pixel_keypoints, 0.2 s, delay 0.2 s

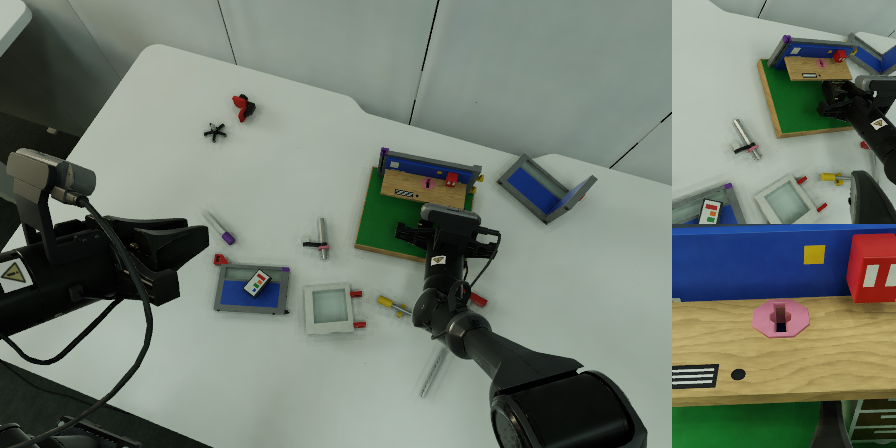R 196 -19 761, 23 -66 72, 97 21 -11, 44. L -143 10 410, 61 -27 75, 79 23 -57, 25. Camera 733, 0 -40 -92

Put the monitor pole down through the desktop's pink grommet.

R608575465593492469627503471 L259529561389501582366472551
